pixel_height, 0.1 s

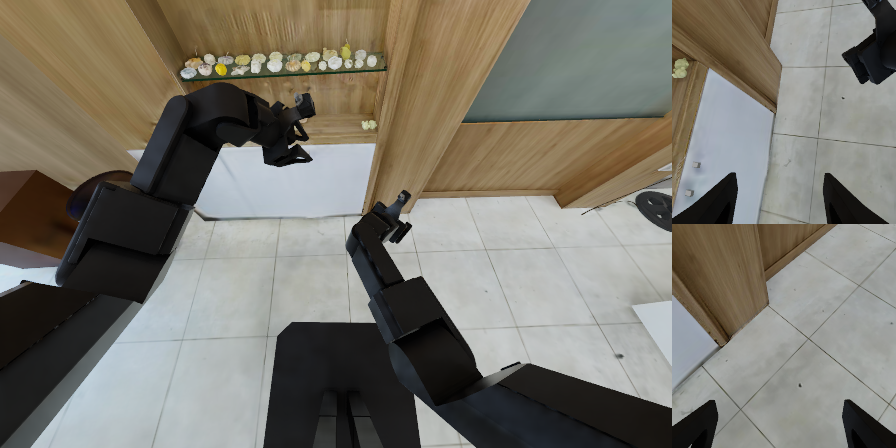R 184 580 339, 53 65 54, 71 1 -70, 73. L -69 332 375, 59 73 35, 17 31 -93, 49. Base. Camera 716, 0 87 49, 100 0 0

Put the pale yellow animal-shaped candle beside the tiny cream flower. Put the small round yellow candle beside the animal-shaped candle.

R396218136500500499501 L308149381500500500499 B500500500
